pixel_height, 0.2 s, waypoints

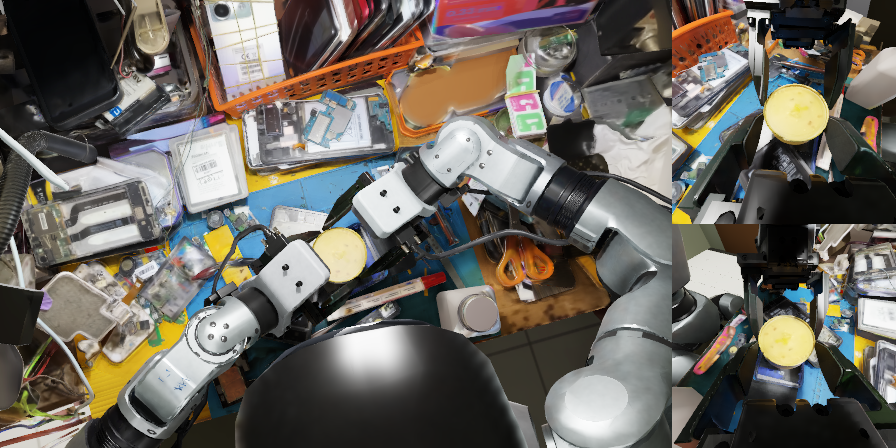R 15 638 96, -67 53 -52, -61 1 80, 61. L -4 645 81, 67 53 52, 61 -1 -79, 62. Camera 707, 0 98 19, 100 0 0

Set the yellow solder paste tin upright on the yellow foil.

R348246070500500500517 L333262061500500500488
